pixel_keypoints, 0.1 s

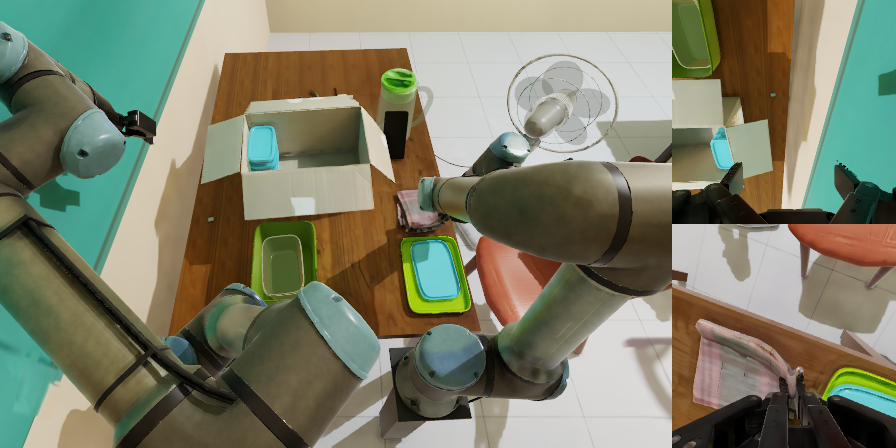R 307 -26 1092, -22 45 87, 35 87 -36, 9. L -398 -160 733, -5 10 99, -100 6 -5, 88. Camera 950, 0 -56 -83

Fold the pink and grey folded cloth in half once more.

R624455488607480492610488496
